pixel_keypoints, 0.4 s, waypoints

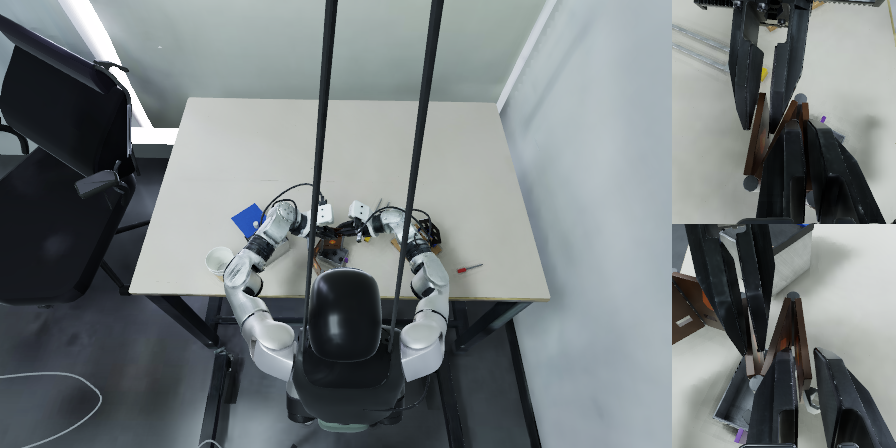R 12 19 1069, -89 14 44, 13 -83 54, 10. L -4 33 1041, 75 30 59, 5 86 -51, 4. Camera 1019, 2 -51 -86

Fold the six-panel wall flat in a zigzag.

R551496479509514477510497482 L463499501499524503498516499
